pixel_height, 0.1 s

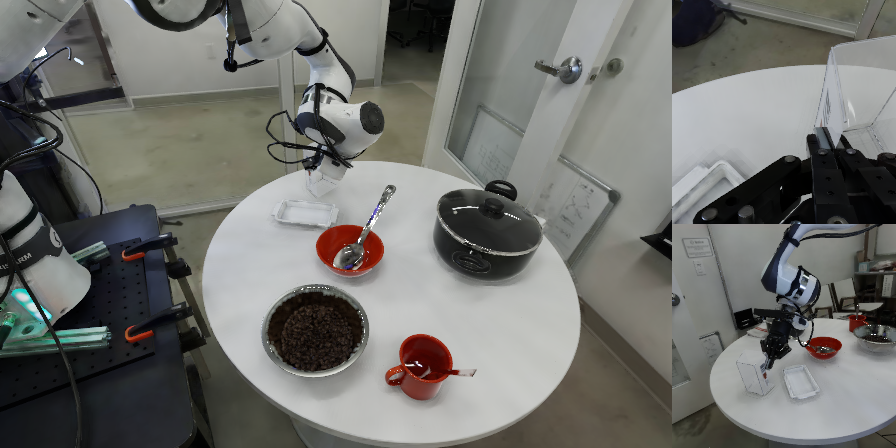R -54 553 915, -41 70 58, 81 -2 59, 3. Camera 658, 2 64 77, 100 -3 0

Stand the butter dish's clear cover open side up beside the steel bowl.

R315159151488502493497
